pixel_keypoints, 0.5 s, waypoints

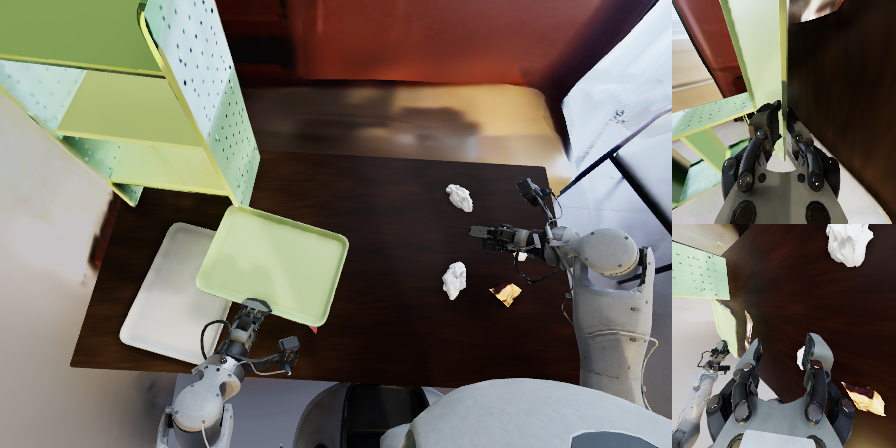R 323 23 808, -64 -14 76, 72 25 65, 58. L -168 179 783, 24 -57 79, -19 77 61, 5. Camera 866, 3 -39 -92

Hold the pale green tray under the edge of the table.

R682525522620514501625528482 L474659506491602505493593511
